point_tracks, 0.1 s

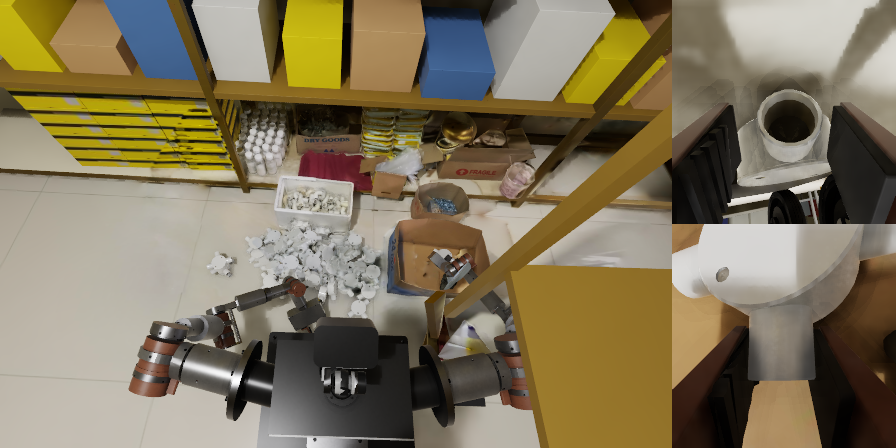R 498 189 1681, 12 1 99, 73 67 -10, 23. L -89 467 1538, 35 82 46, 91 -42 5, 37. Camera 1607, 2 -47 -88
0: (444.4, 266.2, 1.562)
1: (436.4, 260.3, 1.683)
2: (443.2, 266.4, 1.679)
10: (305.1, 311.3, 1.483)
11: (321.7, 327.6, 1.539)
12: (309.8, 333.3, 1.536)

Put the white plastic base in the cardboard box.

0: (444.4, 266.4, 1.564)
1: (438.1, 262.1, 1.684)
2: (441.3, 264.9, 1.682)
10: (305.1, 311.3, 1.485)
11: (320.4, 328.3, 1.541)
12: (311.3, 332.7, 1.538)
